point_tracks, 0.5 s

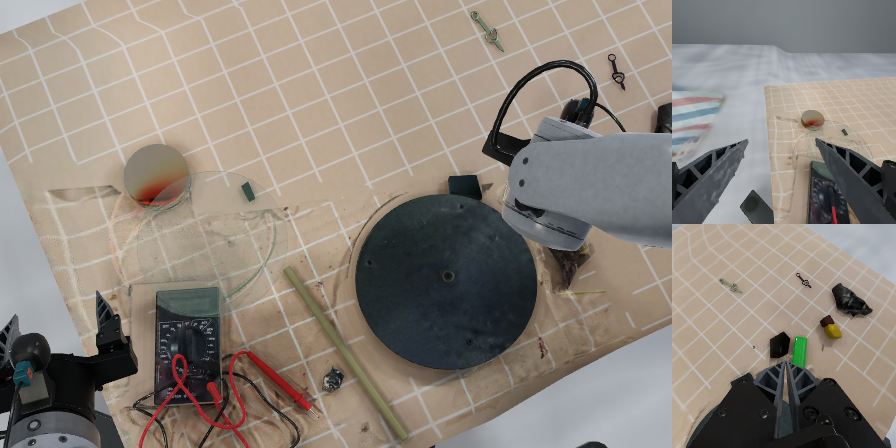R 232 -66 1023, 18 -12 98, 91 41 -12, 0. L -264 88 889, -22 -60 77, 96 -28 5, 78. Camera 1052, 0 -27 -96
0: (551.6, 171.0, 0.906)
1: (538.2, 160.3, 1.025)
2: (555.1, 167.6, 1.022)
10: (58.9, 411.3, 0.797)
11: (109.9, 301.5, 0.891)
12: (9.6, 331.0, 0.886)

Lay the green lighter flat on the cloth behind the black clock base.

0: (556.2, 178.5, 0.915)
1: (524.1, 157.3, 1.037)
2: (582.1, 185.2, 1.028)
